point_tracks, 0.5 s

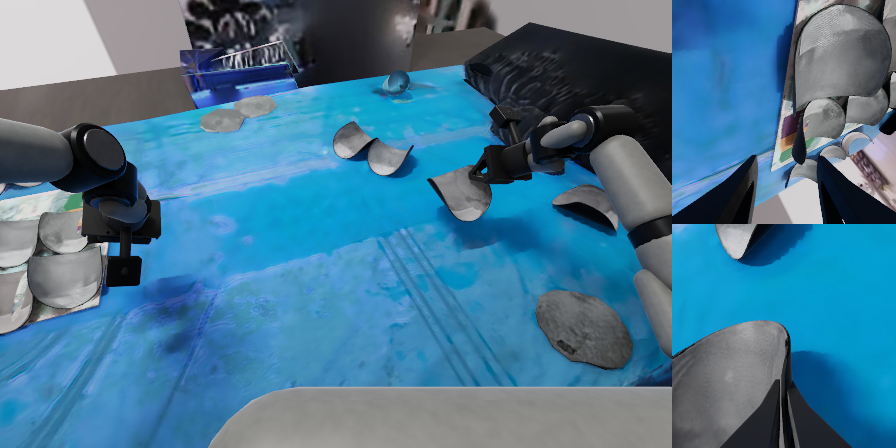R 292 -104 699, -39 12 91, 92 -5 40, 4. L -381 22 572, -62 38 69, -76 -7 -64, 37. Base. Camera 549, 1 -70 -72
0: (526.2, 157.6, 0.590)
1: (470.0, 174.8, 0.695)
2: (478.6, 174.9, 0.704)
10: (128.0, 207.9, 0.489)
11: (94.7, 235.7, 0.553)
12: (134.2, 237.2, 0.590)
base: (0.000, 0.000, 0.000)

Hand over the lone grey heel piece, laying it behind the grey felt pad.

0: (519.9, 180.6, 0.639)
1: (470.2, 193.7, 0.747)
2: (477.3, 194.3, 0.754)
10: (106.9, 206.8, 0.493)
11: (76.9, 237.7, 0.556)
12: (117.9, 237.3, 0.594)
